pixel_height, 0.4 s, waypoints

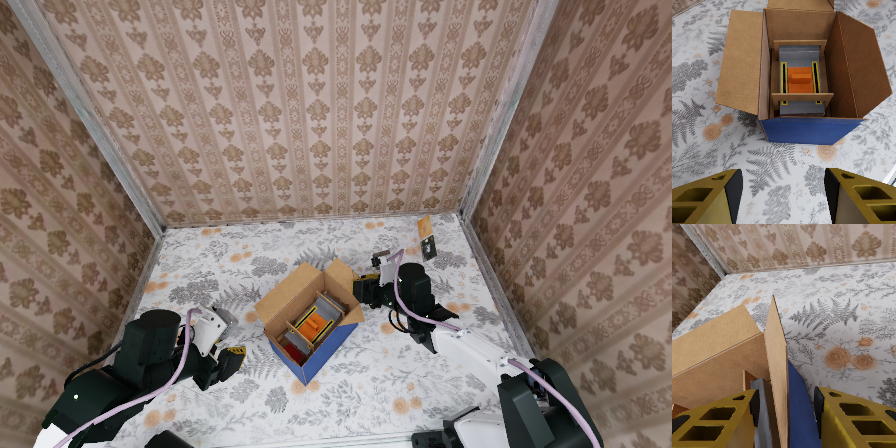R 57 711 445, -66 39 64, 75 40 53, 33. L -219 635 253, 49 66 56, 75 0 -66, 49. Camera 896, -1 74 67, 100 1 0

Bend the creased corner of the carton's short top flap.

R361282185500500500481 L231344262500500500501
